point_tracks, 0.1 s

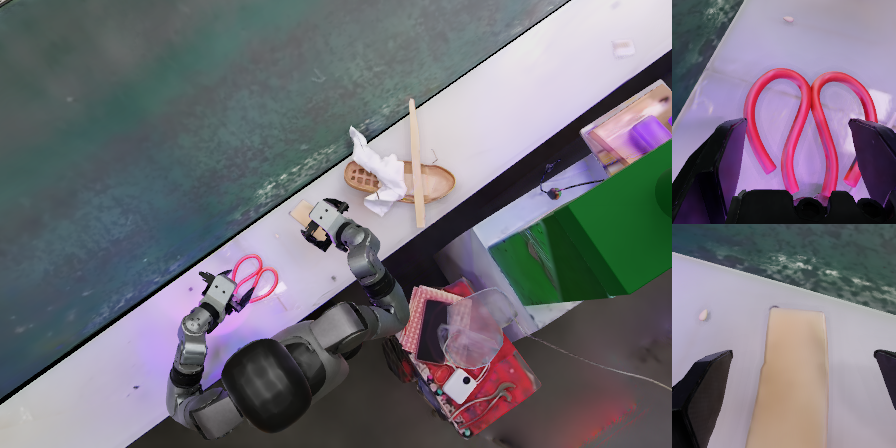R -47 -16 1435, -60 -31 74, 58 -80 14, 81. L -215 129 1415, 48 -50 72, 80 59 -12, 59. Camera 1468, 0 -15 -99
0: (347.6, 234.0, 1.347)
1: (302.0, 234.7, 1.428)
2: (328.2, 199.1, 1.442)
10: (206.6, 313.8, 1.329)
11: (253.9, 291.9, 1.410)
12: (226.5, 270.8, 1.420)

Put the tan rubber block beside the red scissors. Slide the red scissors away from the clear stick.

0: (346.5, 235.5, 1.349)
1: (301.1, 236.2, 1.430)
2: (327.4, 200.6, 1.444)
10: (212.4, 310.1, 1.331)
11: (259.4, 288.9, 1.413)
12: (232.8, 267.5, 1.421)
